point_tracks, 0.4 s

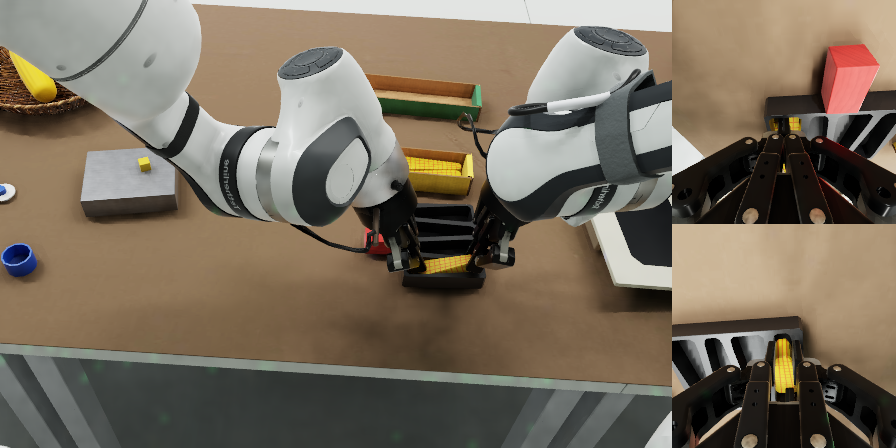R 184 46 876, -20 63 75, -8 75 -66, 18. L 108 54 885, 38 63 68, 7 -75 66, 0. Camera 721, 4 -66 -75
0: (511.5, 198.8, 0.787)
1: (474.3, 248.0, 0.889)
2: (476.0, 270.3, 0.864)
10: (387.2, 206.3, 0.804)
11: (416.6, 258.9, 0.892)
12: (416.8, 270.7, 0.878)

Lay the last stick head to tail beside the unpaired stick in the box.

0: (510.3, 203.1, 0.790)
1: (472.8, 257.4, 0.885)
2: (473.9, 269.2, 0.872)
10: (382.6, 191.9, 0.787)
11: (413.0, 247.5, 0.874)
12: (413.1, 259.5, 0.861)
